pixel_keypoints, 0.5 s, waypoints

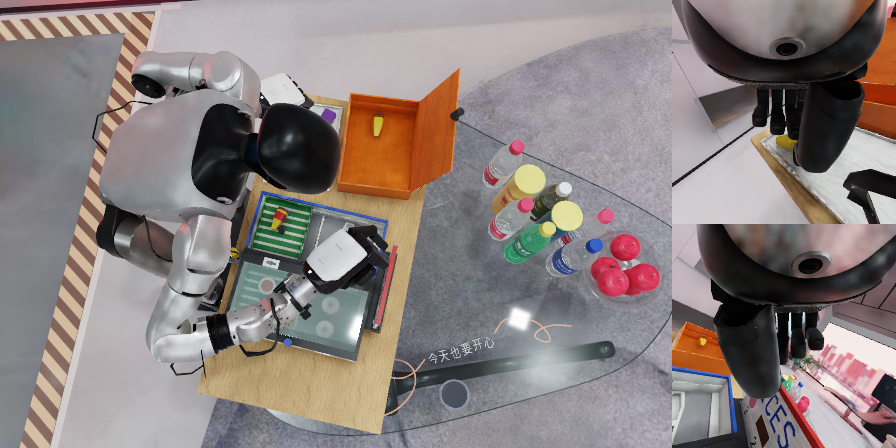R 80 69 1122, 63 16 76, 46 -87 -20, 35, tips 6 88 208, -10 172 200, -14 78 131, -32 79 122, -52 87 115. L -106 -249 1379, 20 52 83, -86 50 -11, 23, tips -57 -97 195, -70 -165 185, -50 -79 119, -66 -79 108, -83 -83 96. Camera 1457, 0 -27 -96

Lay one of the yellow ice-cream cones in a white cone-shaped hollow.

R503541500533572501549532499t500500500i500499500l500500500 L442282476452343476460338474m500500500r500500500
